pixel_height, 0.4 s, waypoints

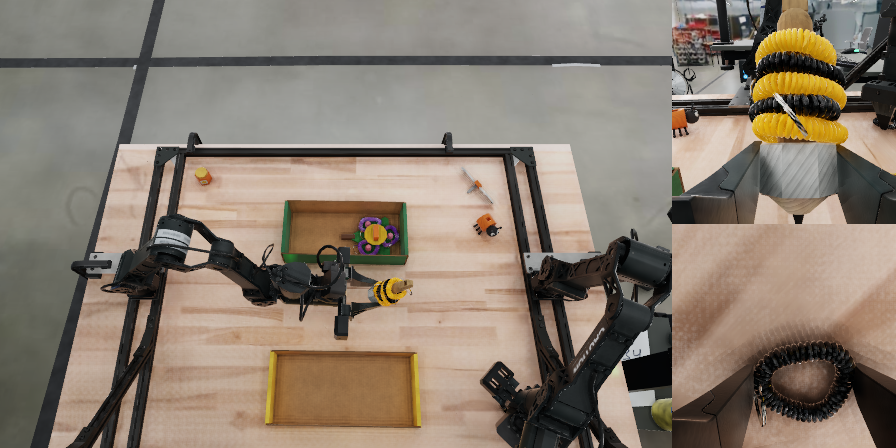R 362 1034 40, 0 100 0, -70 0 72, 52. L 76 927 254, 100 4 -3, -3 0 -100, 36. Camera 1047, -1 91 41, 100 1 0

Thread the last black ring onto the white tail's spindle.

R517407031500500500460 L378294120500500500464
